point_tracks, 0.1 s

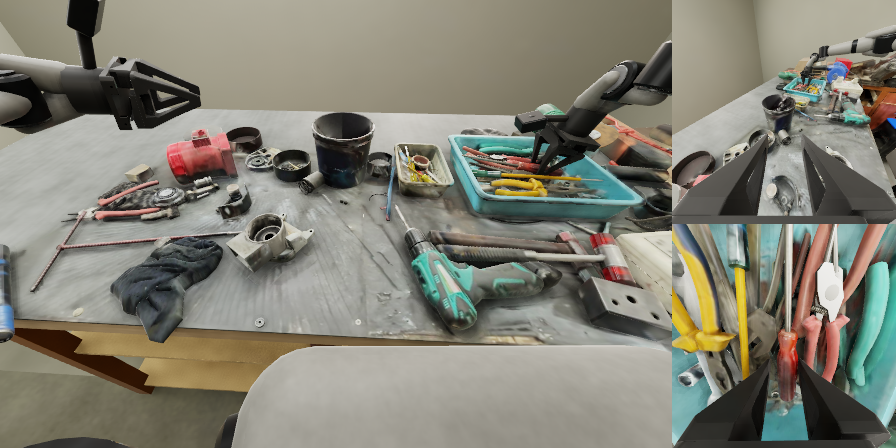R 459 -127 579, -15 68 72, 11 -71 69, 33. L -217 -192 384, 91 -14 38, 38 67 -65, 40. Base. Camera 365, 0 -70 -71
0: (584.3, 115.7, 0.493)
1: (544.5, 174.6, 0.561)
2: (534.1, 161.5, 0.598)
10: (88.8, 91.1, 0.338)
11: (191.7, 102.7, 0.365)
12: (191.2, 89.1, 0.403)
base: (0.000, 0.000, 0.000)

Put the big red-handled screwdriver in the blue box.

0: (584.9, 114.4, 0.491)
1: (545.0, 173.7, 0.559)
2: (534.5, 160.5, 0.596)
10: (88.9, 91.2, 0.338)
11: (191.7, 102.7, 0.365)
12: (191.3, 89.1, 0.403)
